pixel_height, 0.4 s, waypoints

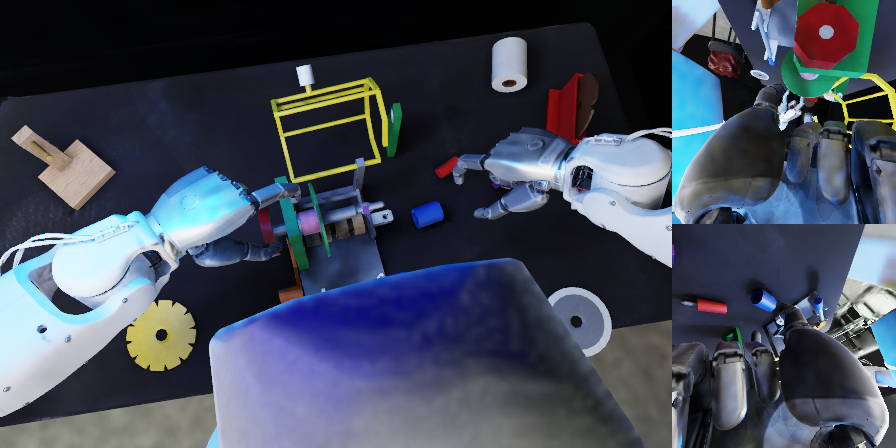R 219 707 234, -30 94 -14, 43 0 -90, 49, tips -53 -65 203, -50 -125 203, -26 -75 100, -5 -78 94, 13 -85 83. L -77 610 163, 59 80 10, 32 -35 88, 56, tips -49 65 199, -50 133 200, -25 76 99, -4 78 94, 15 84 84. Camera 814, 0 97 26, 100 0 0

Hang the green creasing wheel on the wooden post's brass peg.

R474195107500500500503t500500500i500500500 L312230202529556550468t507515496i507481497
